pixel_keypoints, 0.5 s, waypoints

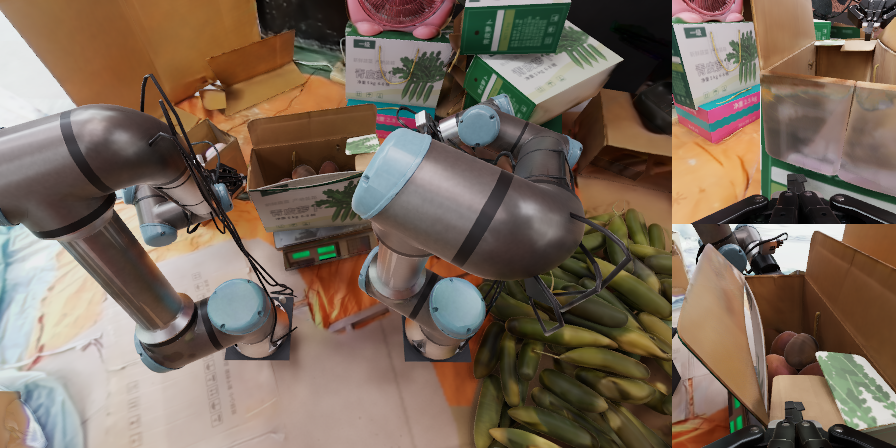R 121 -165 941, -80 26 55, 4 -88 47, 0. L -254 -131 1040, 82 -15 55, 43 79 -43, 0. Camera 1128, -2 -47 -88

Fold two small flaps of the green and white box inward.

R587381500545414498545401502 L375438500417435502416432499
